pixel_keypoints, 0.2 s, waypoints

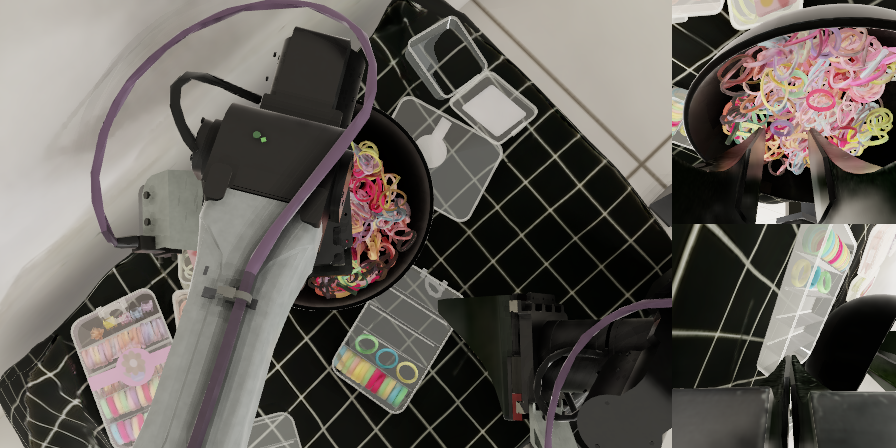R 102 79 774, -81 8 58, -59 -10 -80, 0. L -10 7 744, -8 17 98, -6 -99 16, 35. Camera 792, -1 -17 -99

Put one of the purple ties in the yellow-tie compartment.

R749630504624639505612638506 L498478507485467507489570505
